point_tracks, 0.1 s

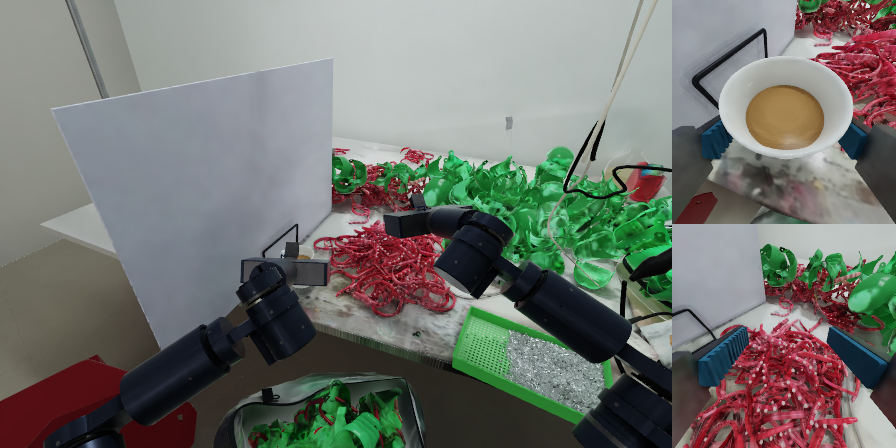R 159 -19 774, -24 -9 97, 96 -14 22, 73. L -85 95 741, 7 4 100, 100 2 -7, 69. Base. Camera 557, -1 -85 -53
0: (427.2, 220.2, 0.658)
1: (383.8, 219.1, 0.763)
2: (419.3, 213.7, 0.784)
10: (288.1, 270.7, 0.622)
11: (318.4, 265.8, 0.738)
12: (280.2, 264.5, 0.744)
base: (0.000, 0.000, 0.000)

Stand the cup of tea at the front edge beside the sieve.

0: (427.2, 220.2, 0.657)
1: (384.1, 219.0, 0.763)
2: (419.0, 213.7, 0.784)
10: (288.3, 270.5, 0.620)
11: (310.2, 265.3, 0.738)
12: (289.5, 264.5, 0.742)
